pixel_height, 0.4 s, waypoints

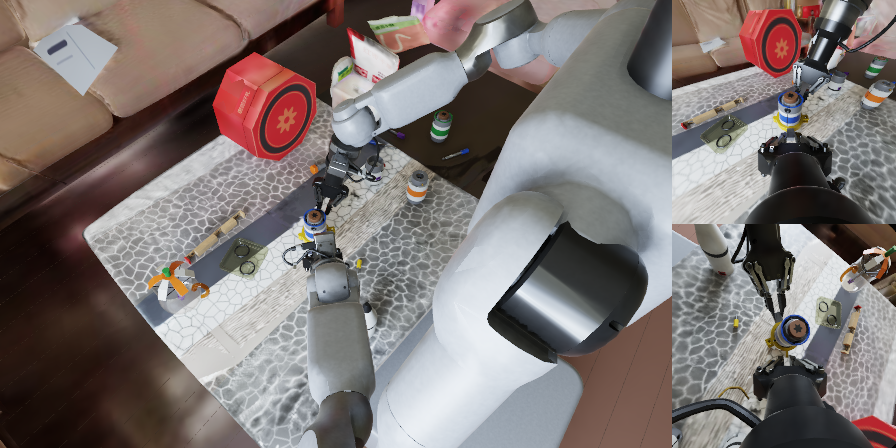R -38 932 684, -27 95 -17, -95 -23 21, 12. L -41 931 585, -12 68 73, 98 -1 18, 18. Camera 992, 0 82 58, 100 0 0

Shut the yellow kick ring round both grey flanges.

R325220059493519501499 L319248061500500500482
